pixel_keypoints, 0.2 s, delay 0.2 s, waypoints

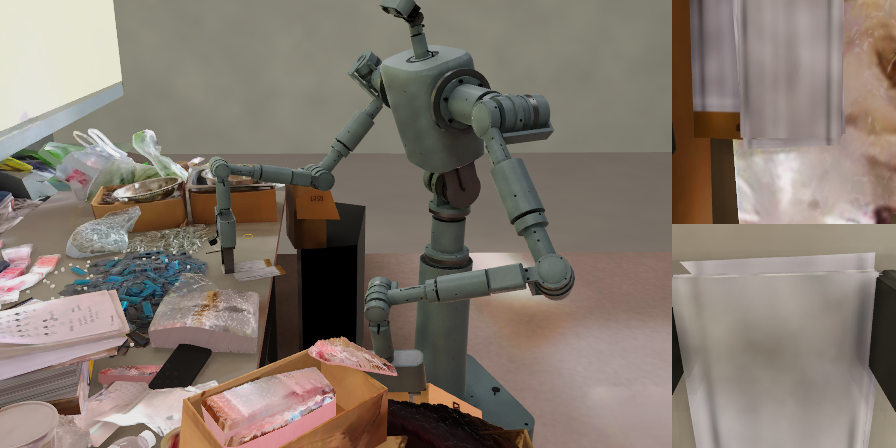R -338 130 2001, 0 94 34, -29 -32 90, 57. L 136 428 1452, 17 82 55, 98 -7 -21, 72. Base. Head -6 55. Camera 821, 0 -94 -34

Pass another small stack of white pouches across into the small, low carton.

R393494494396555497395543493 L538670510567724509524726510 B500500500 E500500
